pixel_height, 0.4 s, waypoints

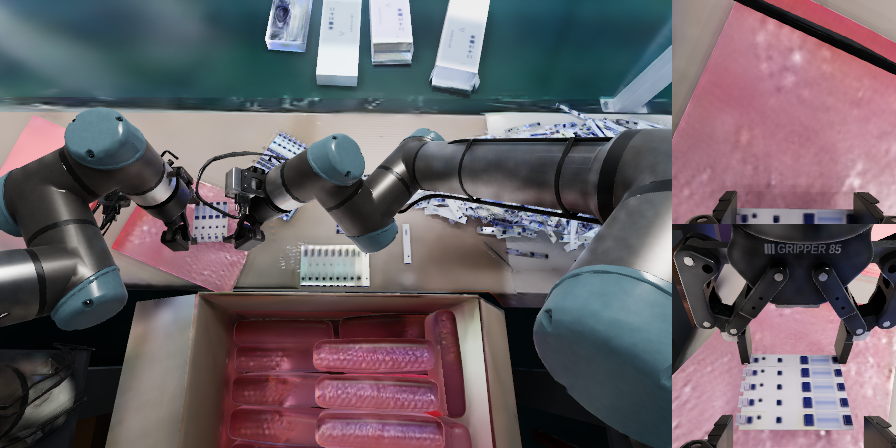R -214 702 255, -71 70 -4, -5 0 100, 88. L -285 710 251, 0 100 0, -6 0 100, 79. Camera 745, -1 94 33, 100 1 0

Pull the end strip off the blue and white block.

R225221034 L193222036500500500490
